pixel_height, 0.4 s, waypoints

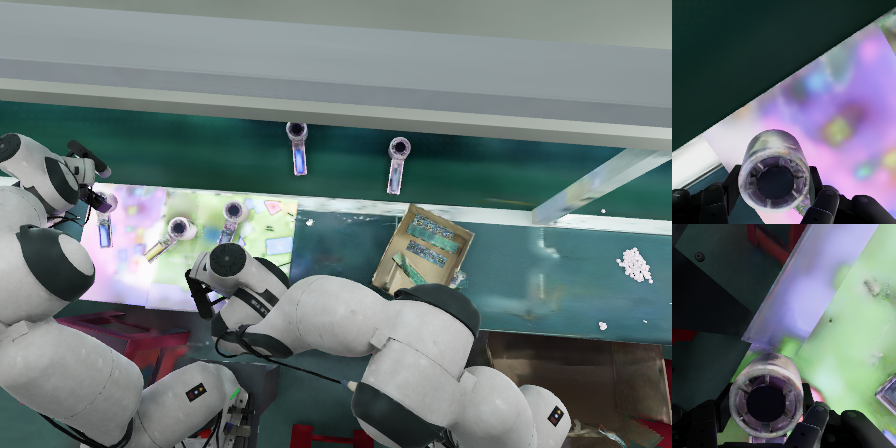R -265 1138 105, -18 98 -9, -43 0 91, 60. L -653 1130 355, 1 100 0, 79 0 -61, 60. Camera 1181, 0 97 25, 100 0 0

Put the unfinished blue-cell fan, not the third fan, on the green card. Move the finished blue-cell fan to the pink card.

R235293043500500500522 L099201051500500500522
